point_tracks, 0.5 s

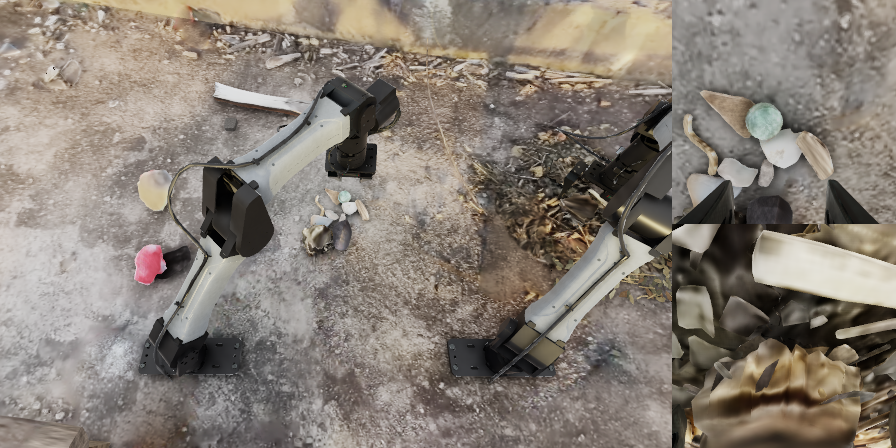R 572 -43 774, -8 55 83, 70 63 -34, 98. L 33 -107 755, 3 33 94, 100 7 -5, 45. Camera 733, -2 -46 -89
0: (625.4, 169.6, 0.674)
1: (560.1, 190.1, 0.794)
2: (608.8, 221.1, 0.753)
10: (351.4, 147.6, 0.641)
11: (365.0, 177.3, 0.753)
12: (336.3, 175.6, 0.756)

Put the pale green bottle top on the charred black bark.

0: (636.9, 160.8, 0.645)
1: (568.2, 181.6, 0.768)
2: (619.0, 213.5, 0.728)
10: (360.6, 173.7, 0.716)
11: (358.5, 195.8, 0.834)
12: (333.5, 192.6, 0.821)
